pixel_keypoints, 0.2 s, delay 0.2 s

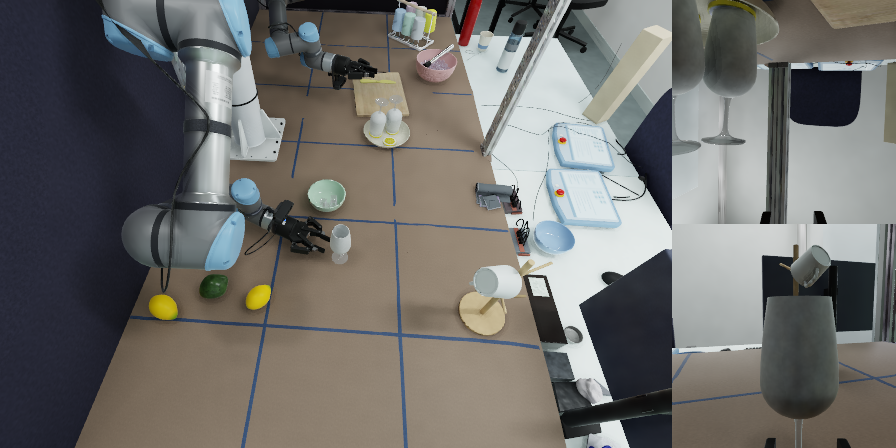R -36 67 1116, 90 41 -12, -41 75 -52, 44. L 154 -624 1418, 91 33 -25, 41 -74 54, 32. Camera 1004, 1 -57 -82

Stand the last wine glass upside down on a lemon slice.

R470518501508527503499554498 L510266500539272498536279502
